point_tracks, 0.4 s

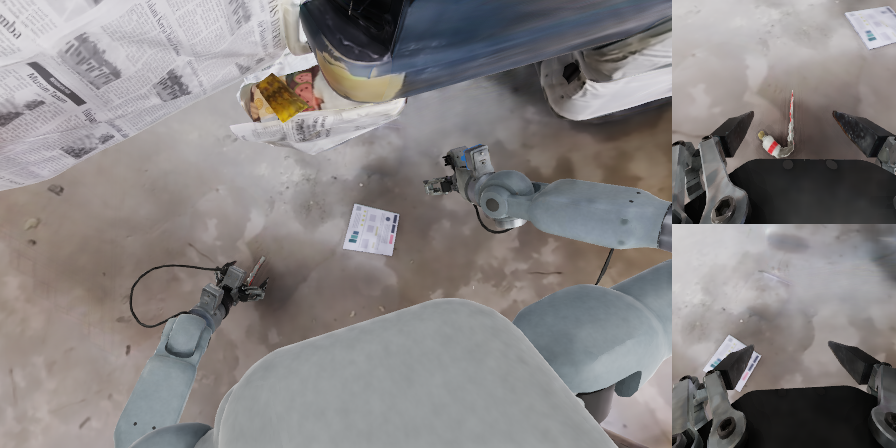R 272 -126 1057, -17 -24 96, 94 -34 8, 101. L -233 127 1138, 30 -40 87, 89 44 -11, 101. Camera 1191, 0 -25 -97
0: (462.6, 181.9, 0.943)
1: (419.4, 183.1, 1.052)
2: (462.4, 167.7, 1.062)
10: (229.6, 293.0, 1.034)
11: (271.4, 279.4, 1.131)
12: (233.5, 259.7, 1.145)

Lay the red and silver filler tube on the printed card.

0: (462.7, 181.9, 0.943)
1: (419.5, 183.2, 1.053)
2: (462.4, 167.8, 1.062)
10: (228.4, 295.4, 1.049)
11: (268.2, 281.7, 1.146)
12: (235.7, 263.4, 1.159)
